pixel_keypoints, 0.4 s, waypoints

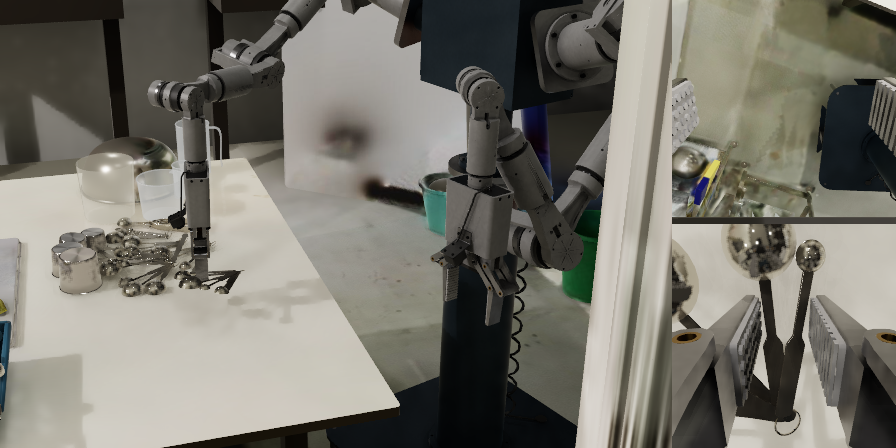R -250 83 1737, -1 92 40, -14 -39 91, 25. L 199 128 1377, -1 93 37, -58 -31 75, 81. Base. Camera 838, 0 -92 -40

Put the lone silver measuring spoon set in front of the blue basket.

R364478500367574501367560498 L639518500611611500658649500 B514515522
